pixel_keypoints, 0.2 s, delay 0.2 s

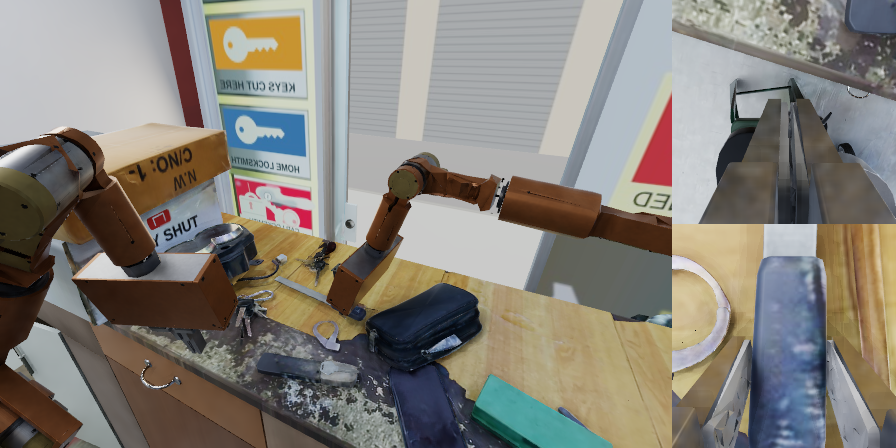R 25 158 615, -26 77 59, 55 -39 74, 24. L -193 165 443, 12 79 60, 98 -1 -19, 0. Base. Camera 460, 0 -88 -47

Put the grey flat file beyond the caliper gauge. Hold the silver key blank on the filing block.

R533568513505644504520618518 L322590500368678500355677500
